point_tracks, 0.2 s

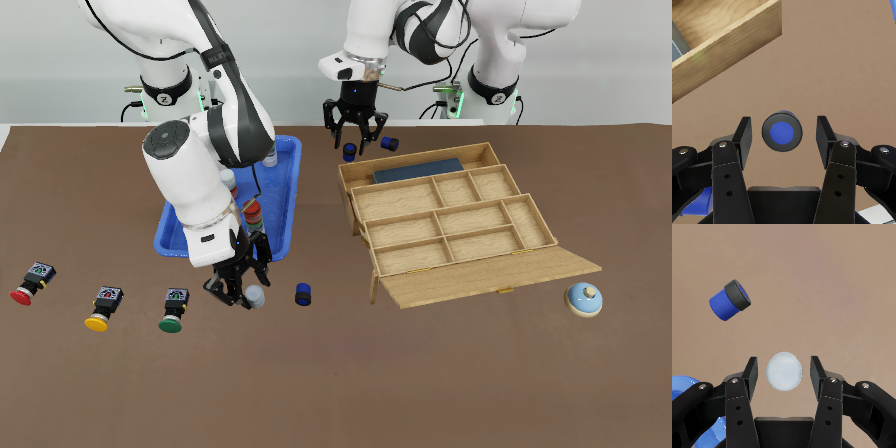R -146 124 941, 27 70 66, -56 67 -49, 52. L 30 -171 1156, -13 80 59, -94 -28 18, 53. Camera 873, 1 -58 -81
0: (228.1, 247.7, 0.862)
1: (267.5, 278.2, 0.958)
2: (241.8, 307.5, 0.923)
10: (358.0, 96.0, 1.085)
11: (334.1, 142.8, 1.162)
12: (365.3, 151.4, 1.149)

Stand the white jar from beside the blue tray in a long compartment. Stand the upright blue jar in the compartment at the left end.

0: (227.5, 245.6, 0.862)
1: (266.8, 276.3, 0.958)
2: (241.1, 305.6, 0.923)
10: (358.4, 94.8, 1.083)
11: (334.6, 142.2, 1.159)
12: (365.8, 150.5, 1.146)
